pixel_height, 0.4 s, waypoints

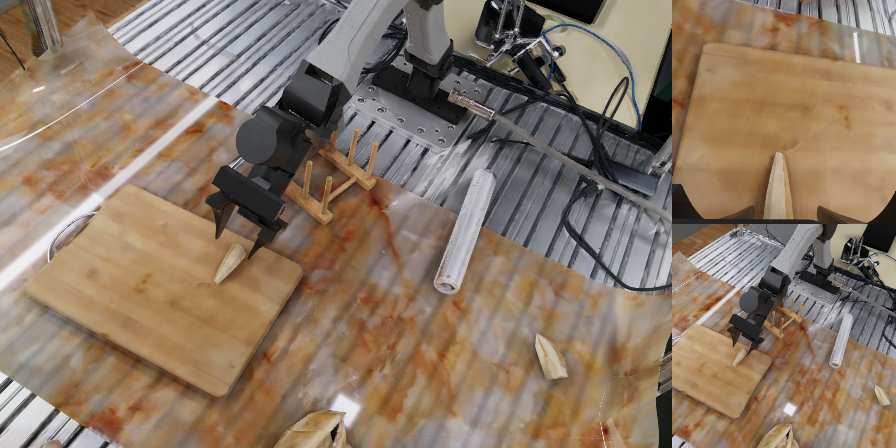R -56 748 507, -43 72 -54, -88 -20 43, 54. Camera 800, 10 80 59, 99 -13 0

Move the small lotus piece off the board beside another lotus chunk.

R233254035498499502498
